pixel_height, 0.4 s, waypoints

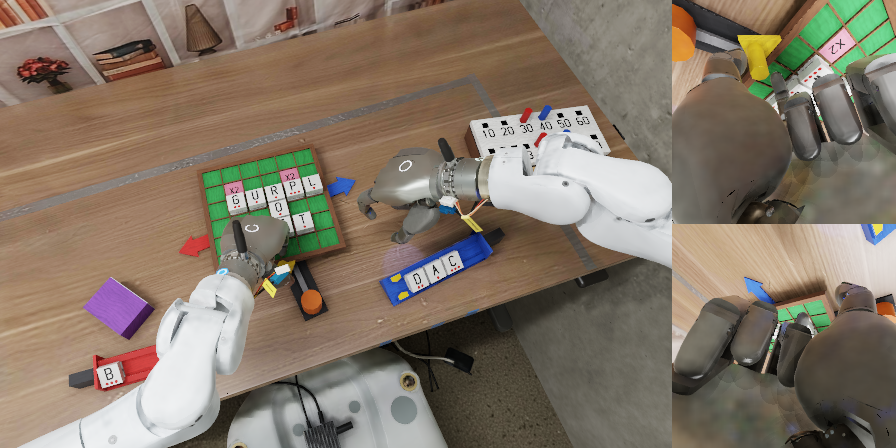R 81 652 318, 0 100 0, 66 0 -75, 40, tips -65 -139 232, -61 -188 232, -30 -138 133, -6 -138 135, 8 -150 123. L -88 722 277, 1 100 0, -24 0 97, 32, tips -65 144 220, -65 186 222, -35 150 122, -17 156 123, 5 158 114. Camera 783, 0 90 44, 100 0 0

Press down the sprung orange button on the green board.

R386225130500500500502t500499500i500500500 L280266059499499501503t500500500i500499500
